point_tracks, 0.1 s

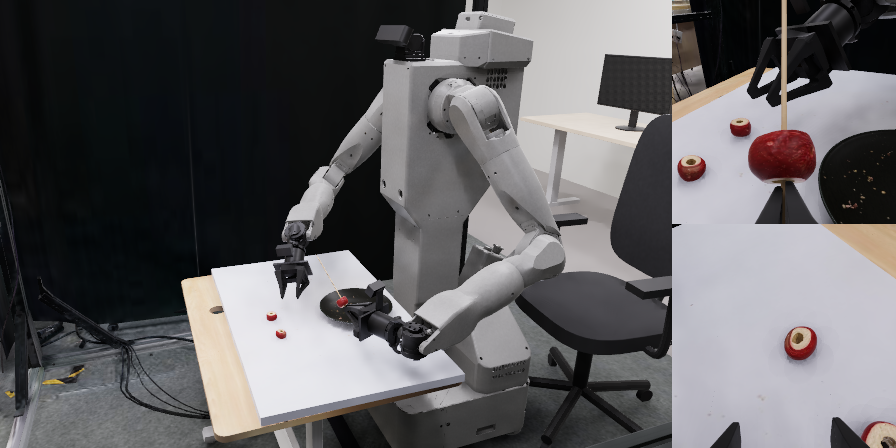R -128 196 1520, -5 75 -66, -98 10 19, 40. L 31 217 1392, -71 -24 67, 71 -23 67, 1. Camera 780, 0 -94 -34
0: (294.3, 260.0, 1.599)
1: (300.4, 293.6, 1.514)
2: (279.6, 295.3, 1.526)
10: (384.5, 326.8, 1.312)
11: (351.3, 308.2, 1.399)
12: (345.5, 311.0, 1.385)

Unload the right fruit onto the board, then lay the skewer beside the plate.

0: (302.9, 260.1, 1.596)
1: (310.2, 290.4, 1.503)
2: (289.2, 294.0, 1.516)
10: (384.5, 326.8, 1.312)
11: (351.1, 308.3, 1.399)
12: (345.7, 310.9, 1.385)
